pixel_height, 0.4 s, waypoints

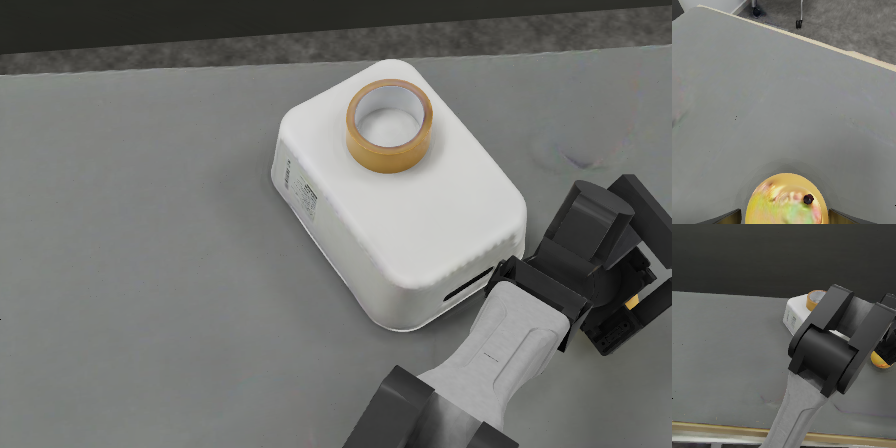R 281 918 391, 65 65 38, 51 0 -86, 74. Camera 968, 0 89 46, 100 0 0

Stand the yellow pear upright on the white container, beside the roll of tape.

R602297050499500501451
